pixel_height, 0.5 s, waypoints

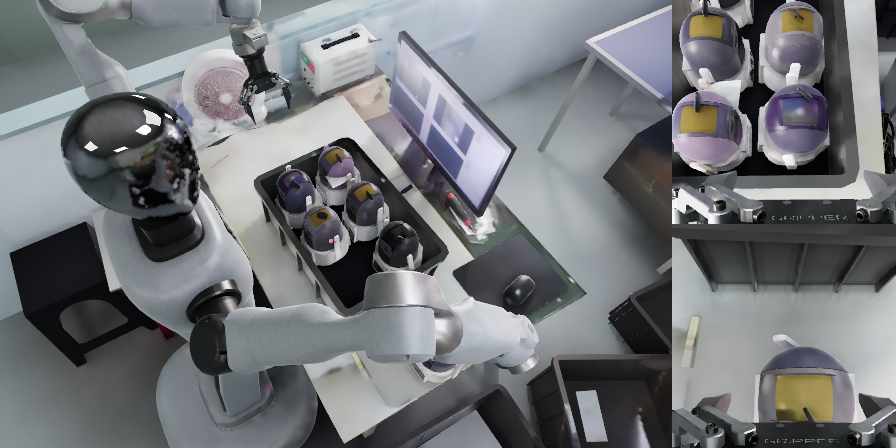R 256 1128 365, -19 93 31, 83 -2 56, 101. L -168 938 911, 20 93 -32, -85 0 -53, 101. Camera 1346, 0 85 52, 100 0 0

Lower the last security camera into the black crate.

R441344146499501501501 L273117408500500500501
